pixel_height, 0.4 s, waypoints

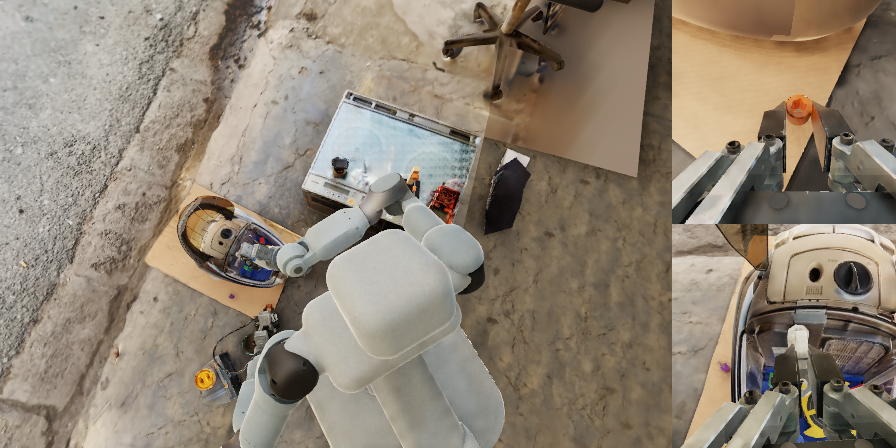R -332 1266 235, -69 70 18, 25 0 97, 8. L -266 1475 68, -10 69 71, 99 0 13, 17. Camera 1531, 0 96 27, 100 0 0

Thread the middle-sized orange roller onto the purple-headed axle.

R242255265501500501492 L256305068500466500496
